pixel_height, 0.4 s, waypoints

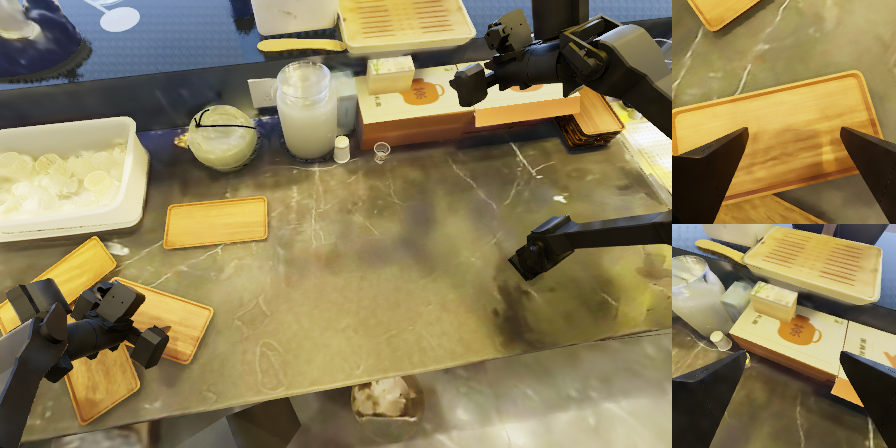R 267 449 534, -38 66 65, 86 -2 52, 86. L -380 674 104, 17 92 36, 87 3 -48, 86. Camera 732, 0 91 42, 100 0 0

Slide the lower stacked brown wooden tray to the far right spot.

R472074283500500500500 L152321046500500500500
